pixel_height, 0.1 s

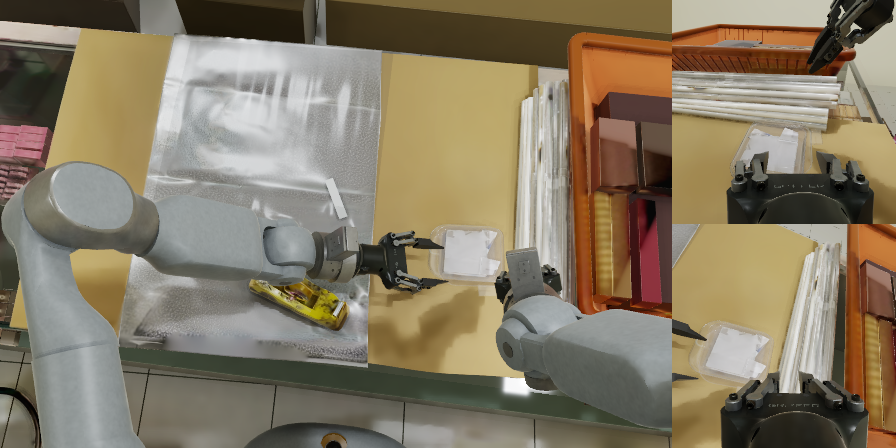R 303 1014 286, 22 82 53, 95 -30 8, 22. L 183 1092 310, 90 43 6, 7 -1 -100, 60. Camera 1155, 0 94 33, 100 0 0

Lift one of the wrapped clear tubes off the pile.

R524264142500500500499 L443264067500500499501
